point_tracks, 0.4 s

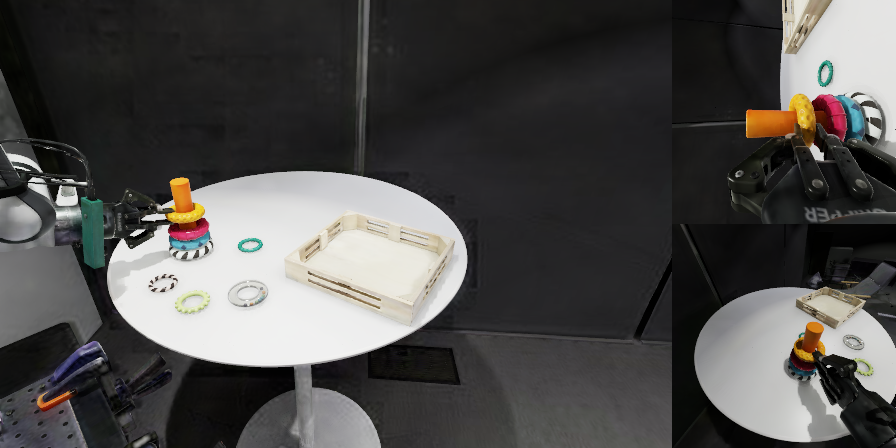R -389 -18 875, 76 -9 64, -17 93 33, 23. Camera 520, 0 -88 -48
0: (108.5, 220.8, 0.797)
1: (168.2, 207.5, 0.868)
2: (167.8, 225.0, 0.882)

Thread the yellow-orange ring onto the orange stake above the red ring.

0: (109.1, 221.5, 0.799)
1: (168.2, 212.2, 0.874)
2: (168.0, 220.3, 0.881)
